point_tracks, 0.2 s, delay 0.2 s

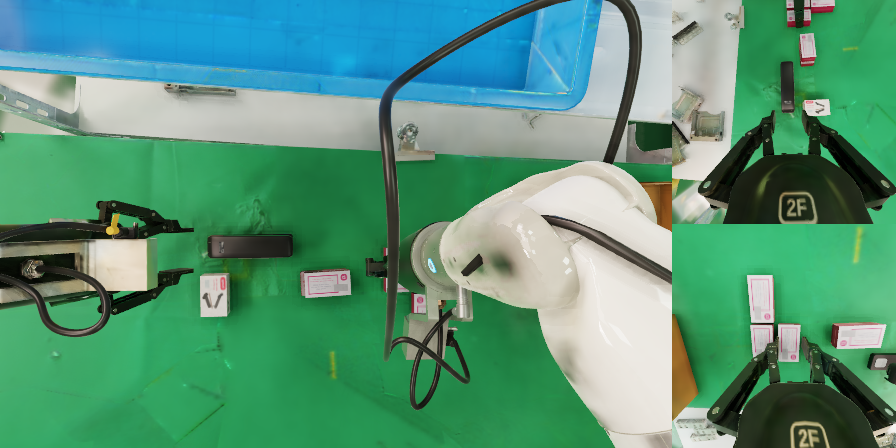R 89 70 673, -9 16 98, -100 1 -9, 39. L -194 34 569, 45 -1 89, 1 100 1, 46. Camera 679, 9 1 -100
0: (416.6, 264.8, 0.555)
1: (414.9, 270.3, 0.676)
2: (375.8, 271.0, 0.670)
10: (94.6, 258.3, 0.462)
11: (183.2, 276.5, 0.569)
12: (182.5, 224.6, 0.568)

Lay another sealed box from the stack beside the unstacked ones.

0: (419.0, 265.8, 0.542)
1: (420.2, 271.9, 0.663)
2: (373.1, 270.8, 0.657)
10: (94.6, 258.3, 0.462)
11: (183.1, 276.9, 0.569)
12: (182.5, 224.3, 0.569)
